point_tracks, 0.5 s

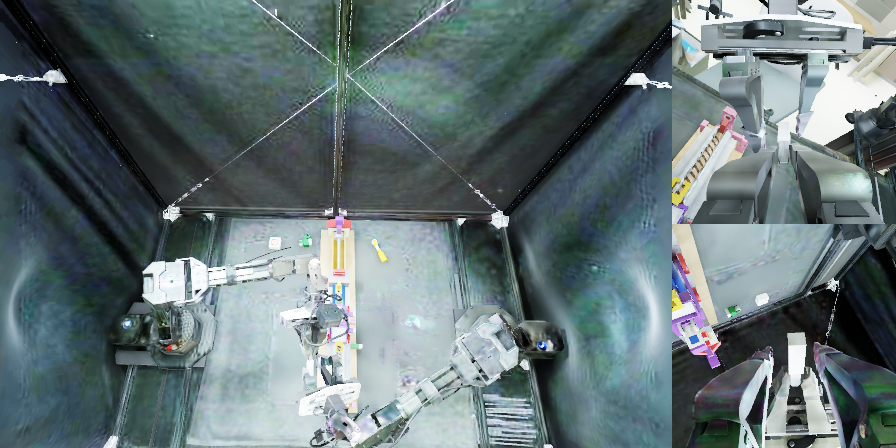R -55 349 902, -48 -32 82, -86 1 -50, 29. L -63 311 908, -2 100 6, -85 1 -52, 8. Camera 1216, 2 -45 -89
0: (337.0, 405.1, 0.804)
1: (322.1, 367.3, 0.914)
2: (303.7, 371.5, 0.890)
10: (311.0, 303.6, 0.901)
11: (304.8, 353.6, 0.901)
12: (315.2, 351.5, 0.915)

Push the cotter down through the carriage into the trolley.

0: (345.7, 418.1, 0.773)
1: (328.8, 377.6, 0.883)
2: (309.7, 382.4, 0.858)
10: (311.0, 303.6, 0.901)
11: (306.3, 353.3, 0.903)
12: (313.7, 351.8, 0.913)
